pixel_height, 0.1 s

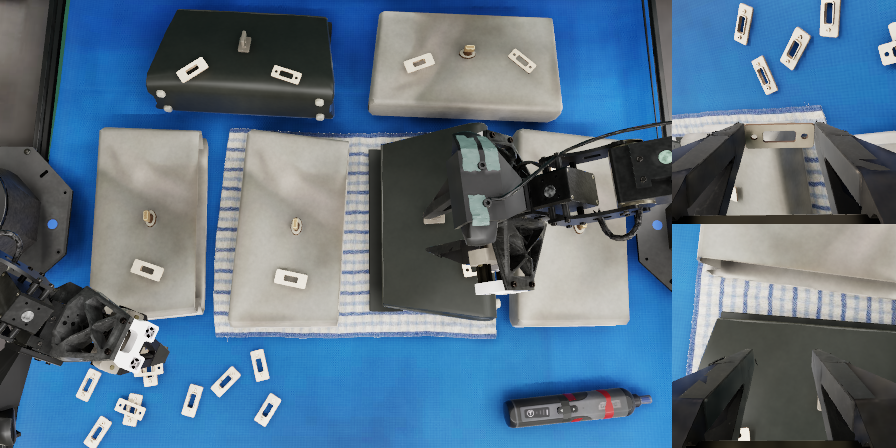R 97 608 123, -64 77 -5, -8 0 100, 30. L -209 646 -2, 47 83 -31, -82 54 20, 36. Camera 778, -1 98 21, 100 1 0

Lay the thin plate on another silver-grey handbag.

R417218182499503526501 L182310151491485471489
